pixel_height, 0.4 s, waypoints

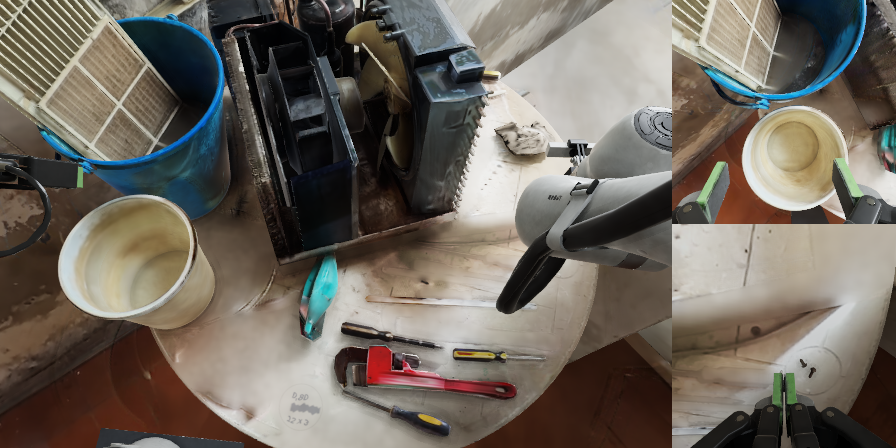R 338 777 318, 0 100 4, 100 0 -3, 6. L -363 459 279, 3 89 45, 100 1 -10, 90. Camera 837, -4 91 41, 100 5 0

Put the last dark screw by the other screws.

R547244030504500499495
